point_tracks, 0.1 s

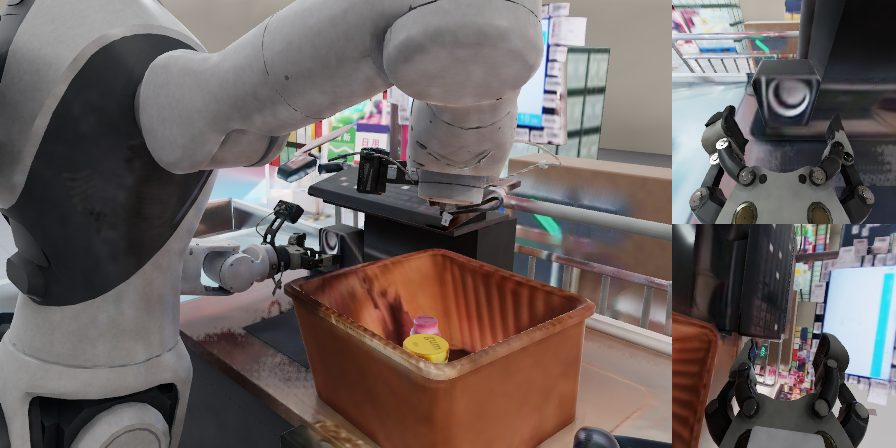R 162 -85 923, 8 -3 100, 9 -100 -4, 83. L -28 62 1295, 75 -11 65, 66 19 -73, 113. Camera 483, -1 -96 -27
0: (444.3, 166.3, 0.803)
1: (433.2, 203.0, 0.925)
2: (439.2, 139.6, 0.921)
10: (280.5, 259.2, 1.217)
11: (343.2, 258.1, 1.247)
12: (305.5, 244.8, 1.343)

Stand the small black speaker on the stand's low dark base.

0: (444.3, 166.3, 0.803)
1: (433.2, 203.2, 0.925)
2: (439.3, 139.4, 0.921)
10: (272.0, 261.2, 1.202)
11: (335.6, 260.5, 1.232)
12: (298.1, 246.7, 1.329)
